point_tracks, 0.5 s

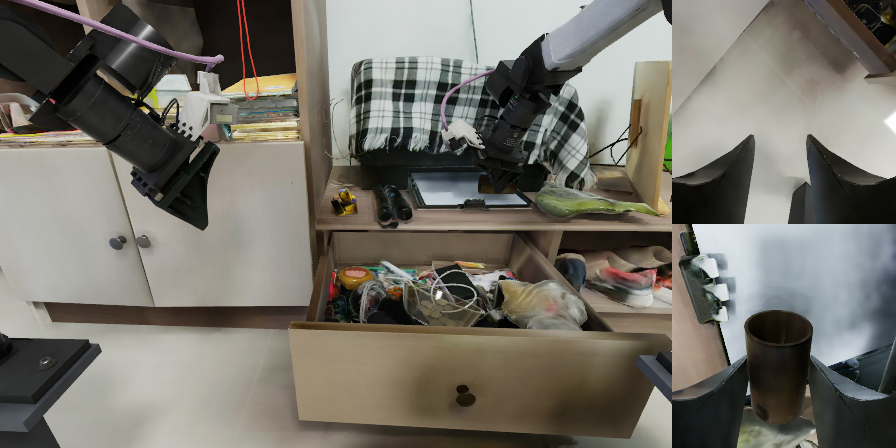R 344 -92 755, -18 65 73, 11 -73 68, 43. L -197 -16 490, 45 46 77, 67 40 -63, 39. Camera 289, -4 -91 -41
0: (526.8, 134.8, 0.667)
1: (497.5, 191.0, 0.734)
2: (491.8, 172.4, 0.777)
10: (116.6, 162.0, 0.398)
11: (205.2, 220.9, 0.471)
12: (187.8, 205.2, 0.509)

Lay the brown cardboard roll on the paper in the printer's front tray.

0: (523.6, 140.2, 0.683)
1: (493.6, 193.6, 0.752)
2: (488.0, 176.4, 0.790)
10: (116.7, 161.9, 0.398)
11: (205.4, 221.1, 0.471)
12: (187.7, 205.0, 0.509)
